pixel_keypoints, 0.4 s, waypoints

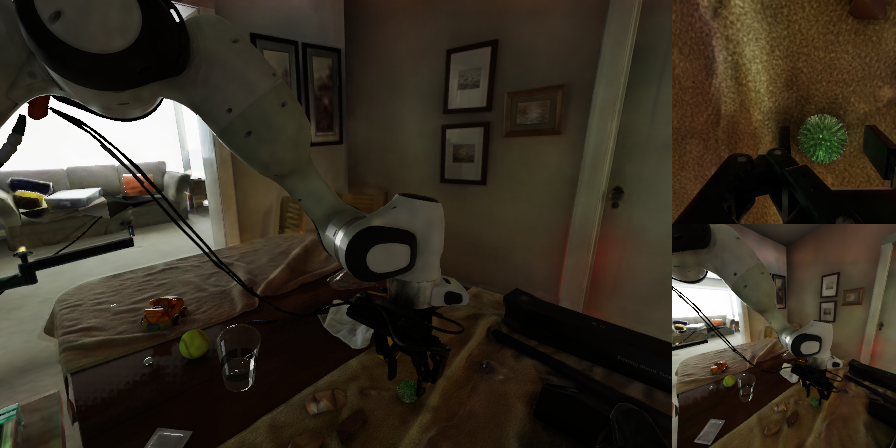R 129 292 601, 0 97 24, -72 -17 68, 58. Camera 487, -2 -97 -26

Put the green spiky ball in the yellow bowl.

R574660507592763508553729513
